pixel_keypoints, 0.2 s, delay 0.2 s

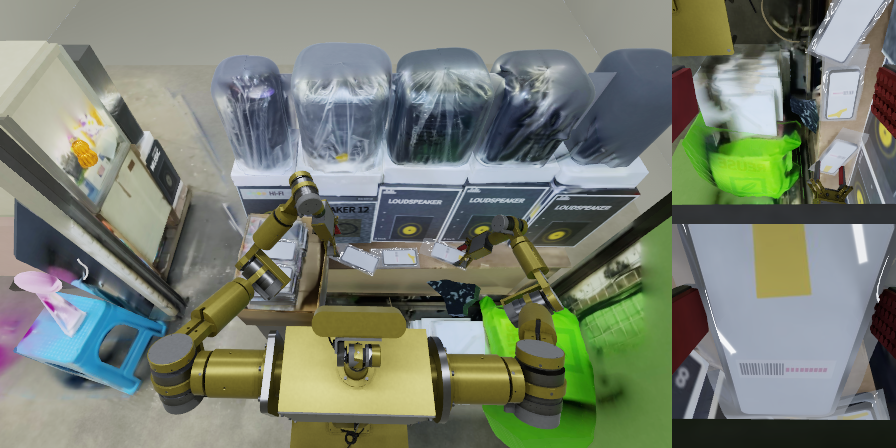R 535 145 1538, -33 38 86, -40 77 -50, 76. L 5 70 1199, 28 53 80, 5 -84 53, 81. Camera 1432, -2 -53 -85

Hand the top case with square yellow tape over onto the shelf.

R648543504632544502627566507 L492504501503511503501553498
